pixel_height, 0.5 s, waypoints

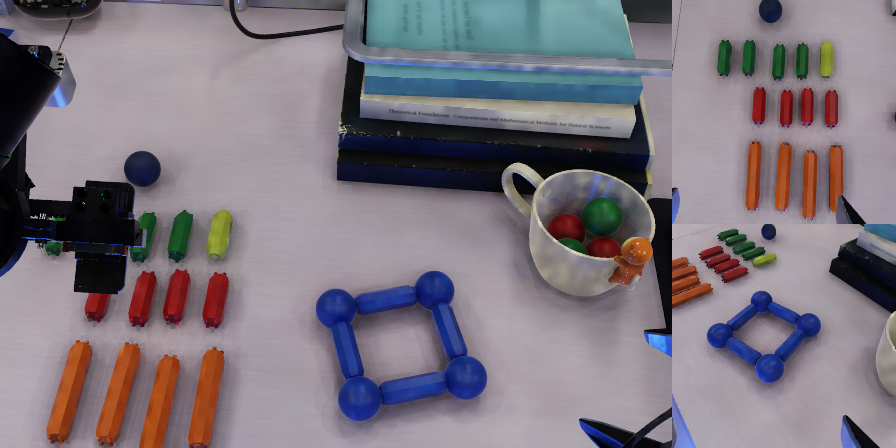R 186 482 267, -69 43 58, 64 1 77, 79. L -184 418 331, 4 83 56, 100 0 -7, 79. Camera 609, 0 77 64, 100 0 0

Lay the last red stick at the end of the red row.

R633385131500498501501 L037239191502499500501
